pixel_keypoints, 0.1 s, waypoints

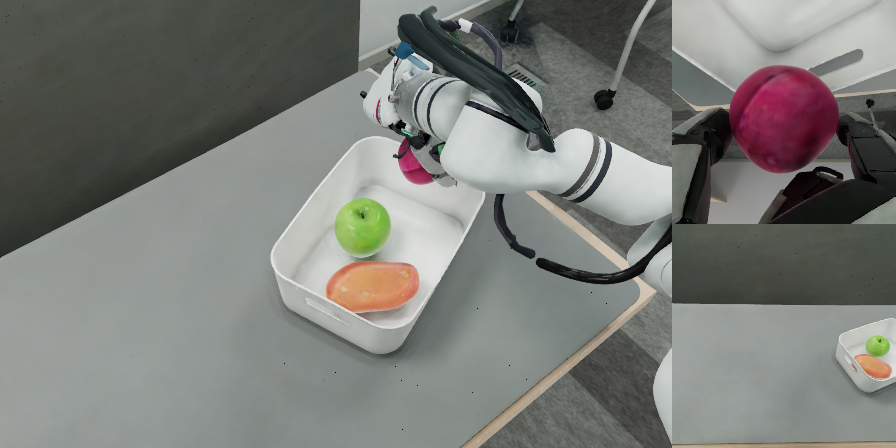R 124 -93 837, 51 38 77, -41 -68 61, 76, tips 33 18 156, 30 121 164, 8 64 88, -10 70 89, -30 71 85. Camera 766, 0 -61 -79

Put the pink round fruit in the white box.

R549330514604425523577376503t500500500
